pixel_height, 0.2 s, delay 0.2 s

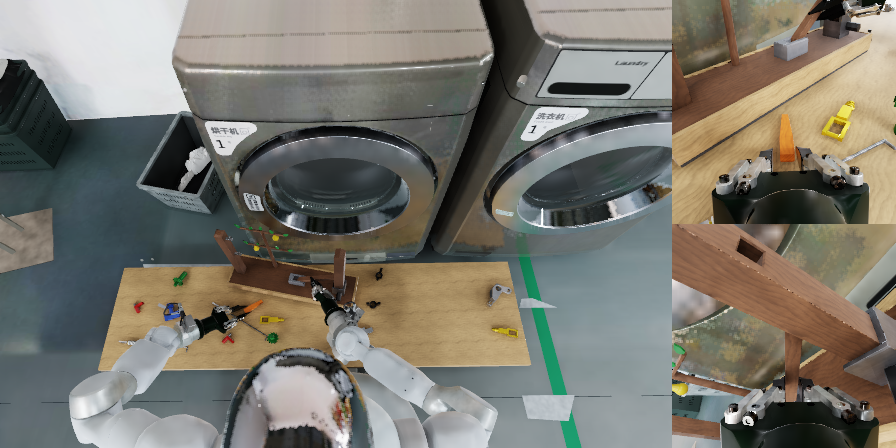R -104 1282 469, -43 40 81, 57 82 -10, 14. L -345 1372 391, 72 50 48, 56 -1 -83, 25. Camera 1491, -2 88 47, 100 2 0

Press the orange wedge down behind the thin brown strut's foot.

R314279208500501500486 L247310120501500499475
